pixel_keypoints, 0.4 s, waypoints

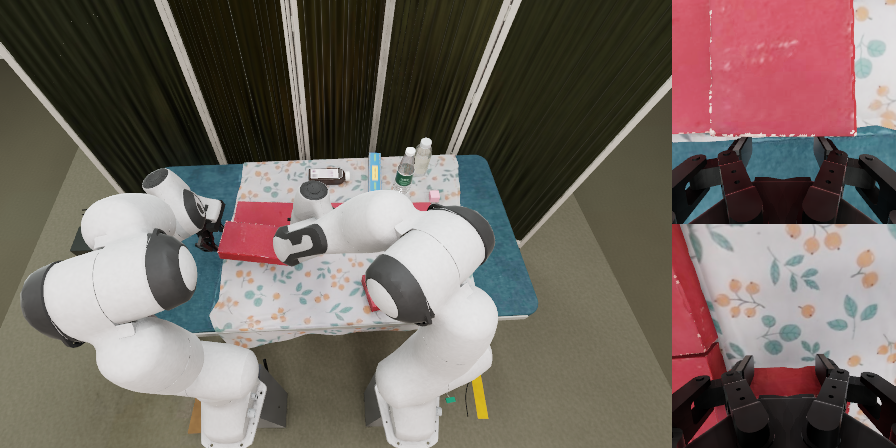R -115 78 1153, -19 49 85, -9 85 -51, 60. L -376 47 1148, 19 48 85, -9 87 -48, 59. Camera 1136, 0 -53 -85

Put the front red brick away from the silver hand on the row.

R474480529469492527467527522 L381473537396518532401491531
